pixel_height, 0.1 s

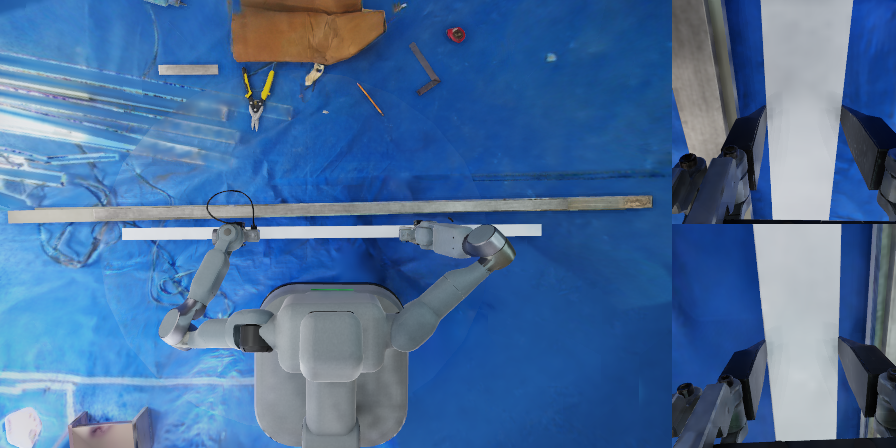R 326 2314 -135, -1 100 -1, -1 1 100, 46. L -349 2315 -141, 0 100 -1, 1 -1 -100, 46. Camera 2408, 1 100 -5, 100 -1 0

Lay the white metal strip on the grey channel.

R415222095502500500455 L242225095502499500454
